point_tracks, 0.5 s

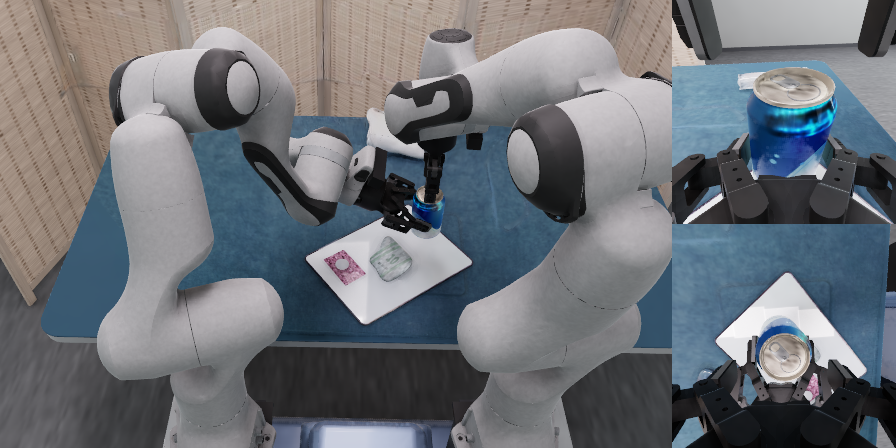R 187 -80 1290, 0 69 72, -11 72 -69, 85. L 186 -21 1355, 91 35 22, -12 72 -68, 64. Camera 1098, 0 -69 -73
0: (436.5, 136.4, 1.204)
1: (430.2, 166.7, 1.326)
2: (429.6, 202.3, 1.254)
10: (373.5, 192.8, 1.329)
11: (424.4, 228.3, 1.327)
12: (425.4, 199.8, 1.384)

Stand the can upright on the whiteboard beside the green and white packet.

0: (434.9, 157.2, 1.240)
1: (428.7, 191.3, 1.349)
2: (428.3, 213.4, 1.304)
10: (373.3, 192.7, 1.329)
11: (424.5, 221.3, 1.341)
12: (425.0, 206.4, 1.370)
